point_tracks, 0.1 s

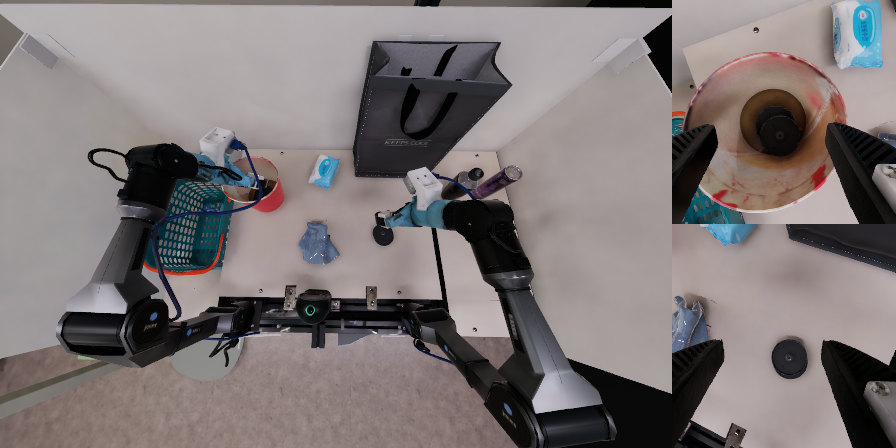R 168 -37 532, -28 -11 95, 92 -29 24, 85. L -267 -144 561, 16 -15 98, 93 36 -10, 93. Camera 690, 0 -28 -96
0: (426.9, 213.3, 0.417)
1: (379.2, 216.3, 0.519)
2: (410.8, 205.9, 0.544)
10: (214.8, 170.9, 0.444)
11: (263.5, 182.3, 0.555)
12: (230.0, 169.6, 0.566)

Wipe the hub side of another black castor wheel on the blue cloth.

0: (442.1, 215.0, 0.385)
1: (389.8, 212.1, 0.491)
2: (425.3, 204.2, 0.509)
10: (217.9, 161.0, 0.424)
11: (266.6, 171.6, 0.535)
12: (233.6, 159.9, 0.544)
